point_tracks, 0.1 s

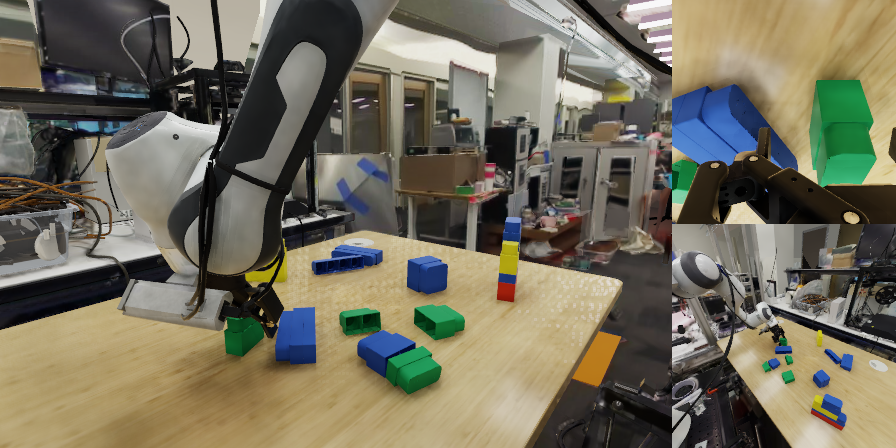R -140 164 598, 18 76 62, -94 -6 35, 87. Camera 316, -1 -98 -21
0: (218.3, 276.5, 0.524)
1: (277.0, 333.4, 0.580)
2: (218.7, 323.0, 0.617)

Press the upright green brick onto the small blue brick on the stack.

0: (216.2, 276.3, 0.524)
1: (274.8, 333.6, 0.579)
2: (216.7, 323.0, 0.617)
